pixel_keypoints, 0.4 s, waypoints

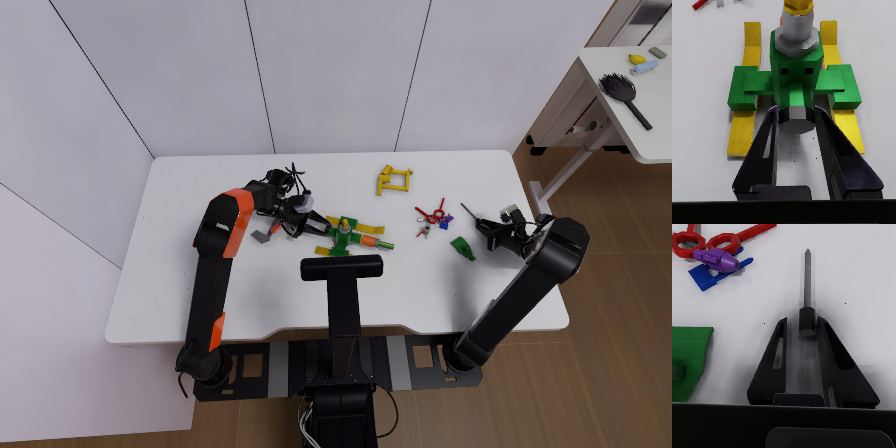R 431 0 1046, -51 -41 76, 84 -44 32, 23. L -27 15 997, 89 40 22, -26 84 -47, 29. Camera 921, 1 -49 -87

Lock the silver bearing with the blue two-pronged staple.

R681502430636490444653477451 L452482500488517502493499498
